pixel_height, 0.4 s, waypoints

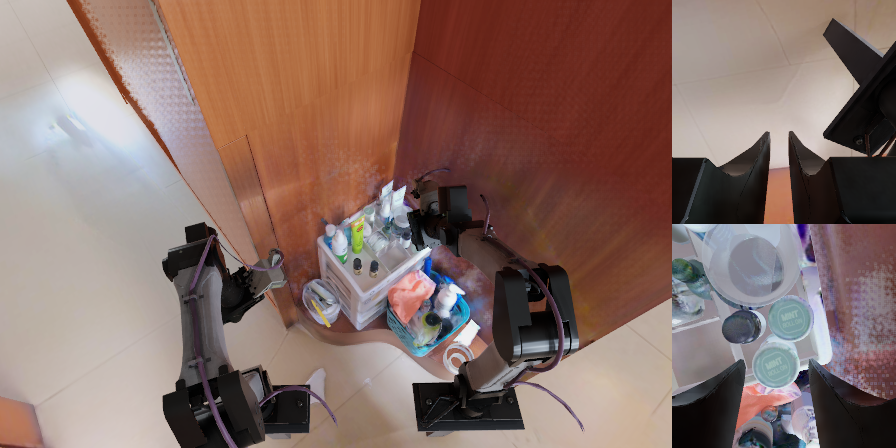R 205 841 538, -26 74 63, 93 0 38, 48. L -232 777 301, 23 97 10, 47 -2 -88, 13. Camera 1160, -2 82 57, 100 2 0

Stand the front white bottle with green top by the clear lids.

R421236316501500500501 L237315382500500500499
